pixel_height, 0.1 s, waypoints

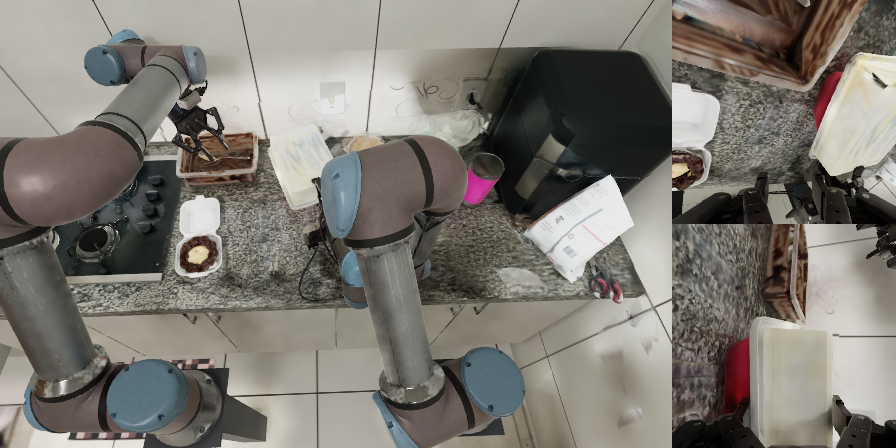R -45 824 611, -34 27 90, -9 -96 26, 73. L -301 727 664, 58 70 -41, 79 -35 51, 42. Camera 932, 0 85 52, 100 0 0

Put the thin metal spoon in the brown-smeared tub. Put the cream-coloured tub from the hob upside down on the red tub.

R318191108500500500514 L218151205501501500499
